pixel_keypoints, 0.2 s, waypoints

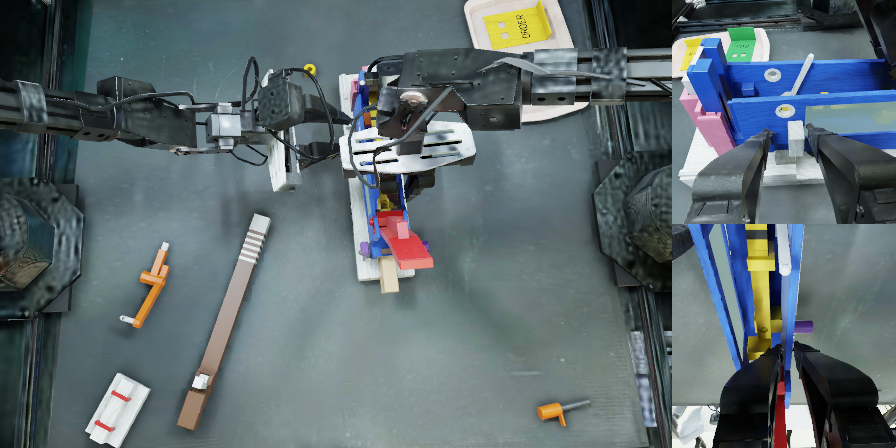R 83 -36 781, 2 43 90, 99 -10 2, 5. L 15 -119 819, 93 -4 36, 12 97 -20, 24. Camera 874, -1 -24 -97

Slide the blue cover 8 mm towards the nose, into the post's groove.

R573382500557459500572458500 L426373507513398509510356508
